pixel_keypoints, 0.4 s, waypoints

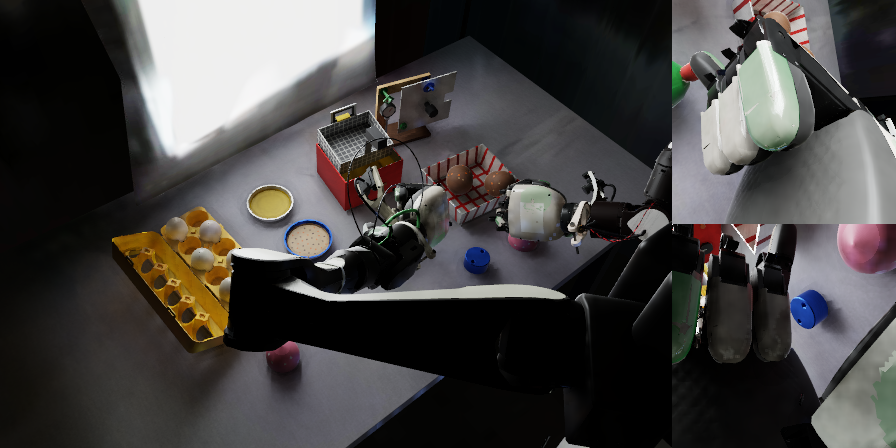R 351 -17 1172, 6 33 94, 98 14 -11, 79, tips 32 123 80, 38 18 87, 23 72 13, 39 70 2, 56 70 -11. L 92 -9 1132, -30 22 93, 83 -41 37, 54, tips 22 -114 78, 21 -32 82, 15 -74 14, 32 -74 2, 48 -75 -9. Camera 959, 0 -63 -78

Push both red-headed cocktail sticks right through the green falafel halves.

R709449500667481500720492500t500500500i500500500 L598462494583496490552517486t500500500i500500500
